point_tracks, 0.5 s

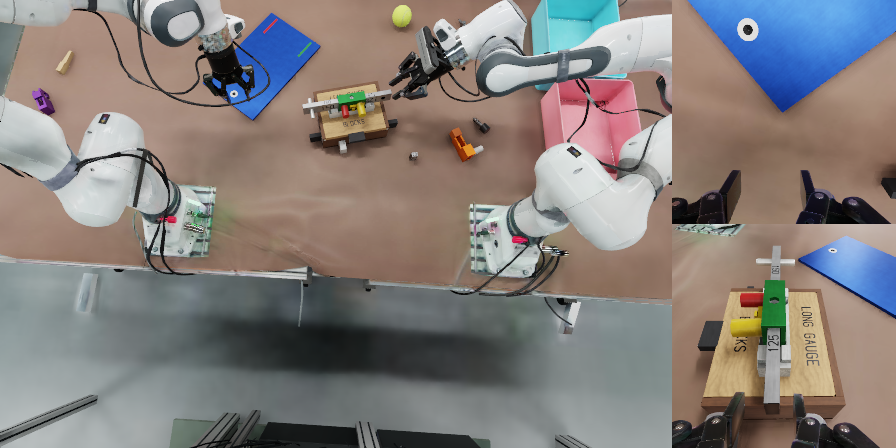R 179 -408 1010, -70 26 66, -17 -96 20, 41. L -289 -372 992, 5 46 89, 97 -24 7, 50. Camera 1035, 0 -22 -98
0: (430.2, 66.6, 0.931)
1: (397.1, 98.3, 1.004)
2: (392.9, 80.6, 1.016)
10: (225.0, 63.4, 0.886)
11: (250.6, 96.6, 0.994)
12: (227.4, 101.7, 0.990)

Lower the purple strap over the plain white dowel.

0: (430.2, 66.6, 0.930)
1: (397.0, 98.2, 1.004)
2: (392.9, 80.6, 1.016)
10: (197.3, 66.3, 0.895)
11: (226.1, 98.6, 1.004)
12: (203.1, 104.2, 0.999)
